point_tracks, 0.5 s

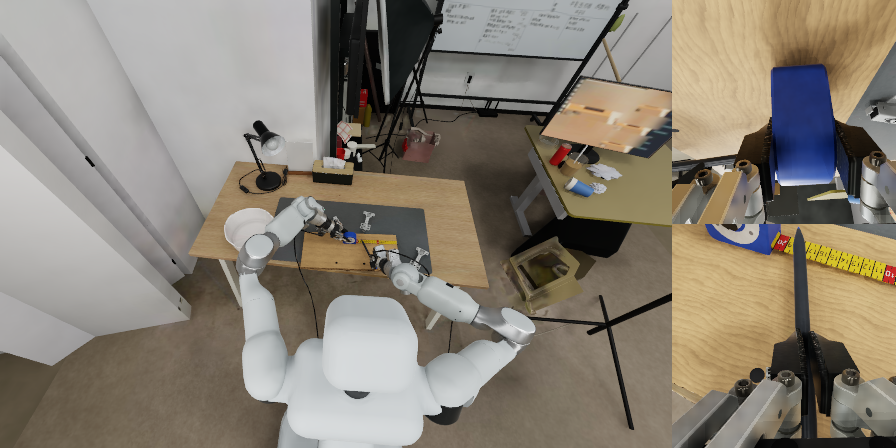R 158 146 1296, -28 -12 95, 93 -27 24, 8. L 62 66 1358, 70 44 56, 1 -79 61, 30. Camera 1162, 2 -62 -79
0: (381.8, 262.5, 1.182)
1: (367.8, 256.8, 1.293)
2: (373.3, 254.9, 1.299)
10: (331.3, 226.9, 1.291)
11: (348.9, 233.6, 1.374)
12: (349.1, 242.2, 1.343)

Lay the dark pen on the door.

0: (392.2, 259.2, 1.182)
1: (373.1, 257.3, 1.282)
2: (376.2, 254.8, 1.291)
10: (331.3, 226.9, 1.291)
11: (349.0, 236.2, 1.364)
12: (349.1, 239.6, 1.352)
